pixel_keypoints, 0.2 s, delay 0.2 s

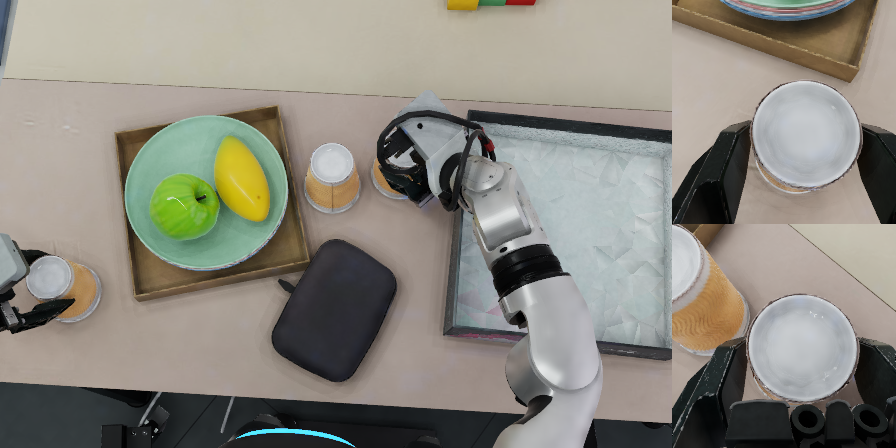R 78 -81 915, -48 -29 82, 74 -64 21, 56. L -311 62 868, 62 -16 77, 53 81 -26, 55. Camera 911, 0 -30 -95

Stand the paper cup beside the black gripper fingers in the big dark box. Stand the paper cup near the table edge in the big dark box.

R631433500544424501588367499 L125624500233625501206546499
